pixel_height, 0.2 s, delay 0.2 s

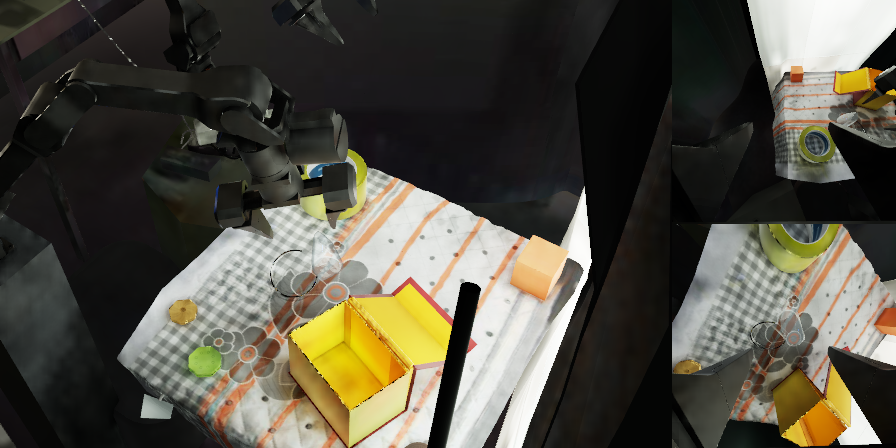R -49 815 702, 24 97 8, 97 -24 -1, 86. L 26 670 972, 62 65 -44, -58 0 -82, 86. Camera 942, 0 75 66, 100 0 0

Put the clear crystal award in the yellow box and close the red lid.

R312246084501495504501 L354023272500500500500
